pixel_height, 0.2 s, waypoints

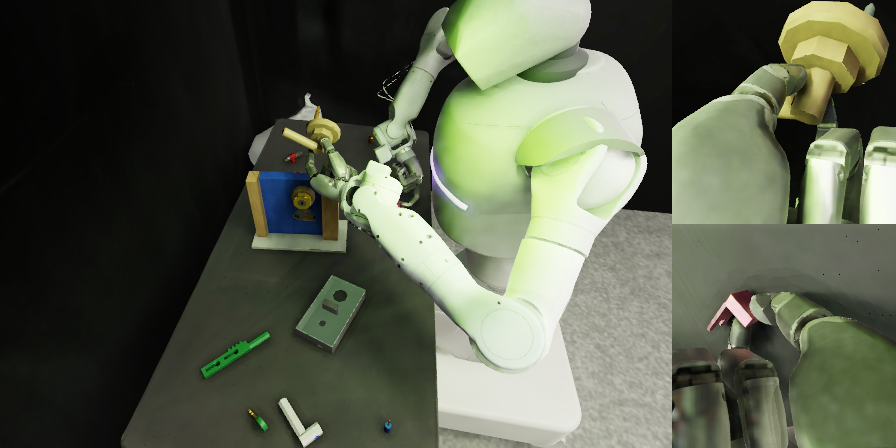R 194 814 881, -38 70 -61, -79 10 61, 9, tips -46 -83 194, -44 -97 193, -29 -73 101, -9 -76 96, 11 -84 87. L -38 498 736, -18 -44 88, -41 85 34, 18, tips -43 83 193, -44 111 194, -23 80 98, -2 81 92, 15 86 84. Camera 826, 0 72 70, 100 0 0

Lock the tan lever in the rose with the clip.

R399202017500500500491 L319143329500500500482t500500500i500500500m500500500
